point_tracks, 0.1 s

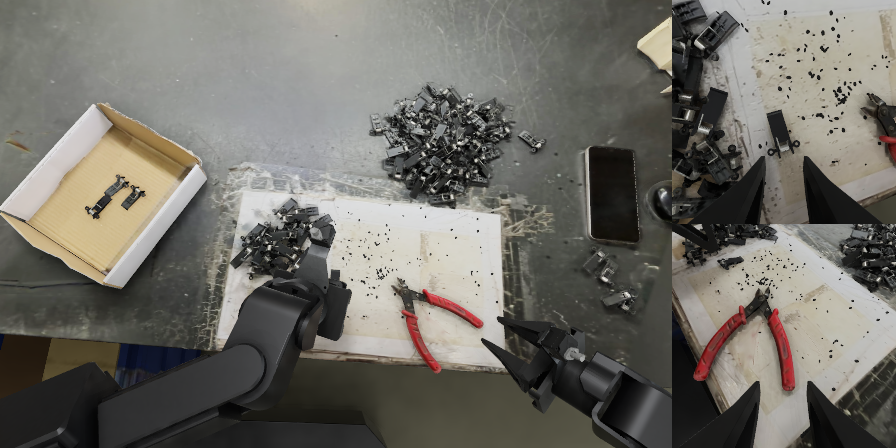R 228 155 527, -60 -33 73, 66 -72 22, 36. L -12 100 553, 29 0 96, 93 24 -28, 29. Camera 600, -1 -29 -96
0: (590.7, 389.6, 0.440)
1: (486.0, 349.7, 0.521)
2: (508.6, 318.5, 0.533)
10: (296.6, 309.8, 0.438)
11: (343.5, 296.7, 0.546)
12: (312.9, 287.2, 0.559)

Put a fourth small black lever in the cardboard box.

0: (590.9, 389.6, 0.440)
1: (486.1, 349.7, 0.521)
2: (508.8, 318.4, 0.533)
10: (299.0, 308.5, 0.450)
11: (345.1, 296.2, 0.558)
12: (314.4, 287.0, 0.572)
